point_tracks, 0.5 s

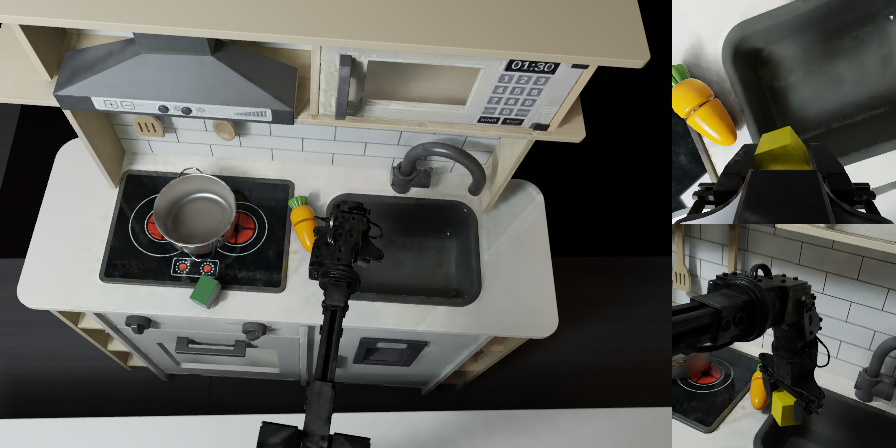R 17 40 844, 2 24 97, 92 37 -11, 38. Camera 843, 5 -43 -90
0: (348.3, 232.9, 0.727)
1: (329.2, 244.0, 0.847)
2: (366.7, 259.2, 0.841)

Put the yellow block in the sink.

0: (393.2, 219.4, 0.745)
1: (381.1, 236.7, 0.862)
2: (393.9, 241.7, 0.860)
